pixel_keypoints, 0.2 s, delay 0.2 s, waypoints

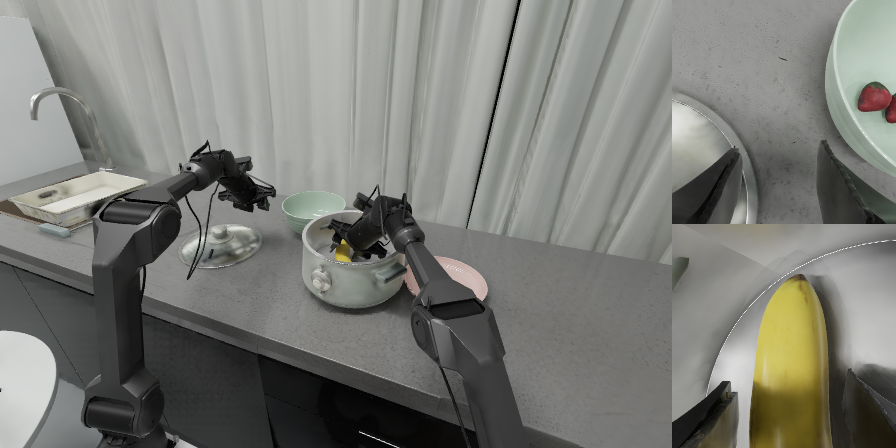R 22 63 805, -41 43 81, 85 50 17, 54. L -213 -49 896, 20 38 90, 98 -5 -20, 41. Camera 517, 0 -87 -49

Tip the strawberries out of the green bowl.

R537498475499519476527542477 L437440529455459542437464528
